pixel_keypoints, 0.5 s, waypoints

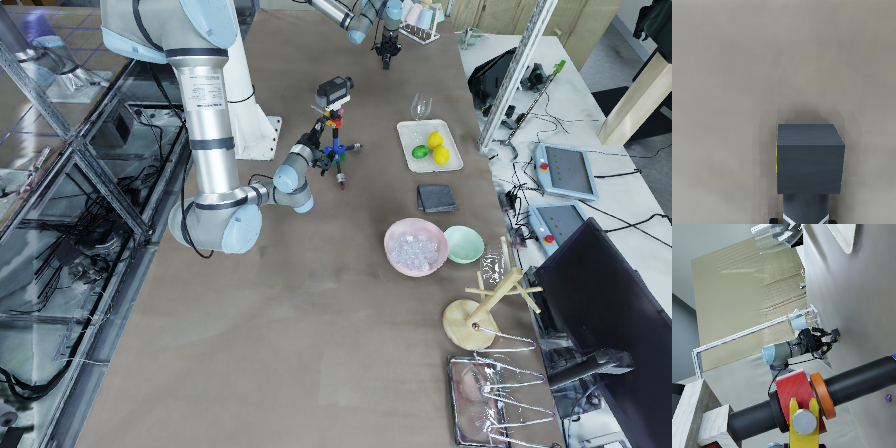R -41 -363 1224, 38 -76 53, -32 43 84, 18. L 265 -874 1834, 2 28 96, -100 -6 3, 35. Camera 1009, 0 -58 -82

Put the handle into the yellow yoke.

R474379500489344506488349494 L553227499548254499552253500
